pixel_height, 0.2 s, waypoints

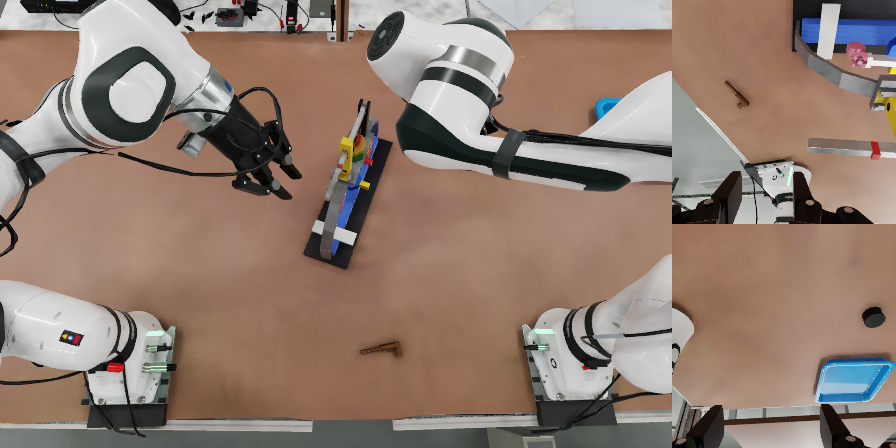R 299 657 409, 67 74 -1, 4 -2 100, 70. L -82 626 315, 54 80 -26, 34 7 94, 40. Camera 1046, 0 93 36, 100 0 0

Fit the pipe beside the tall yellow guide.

R512134419490564556501 L335224410546605490501
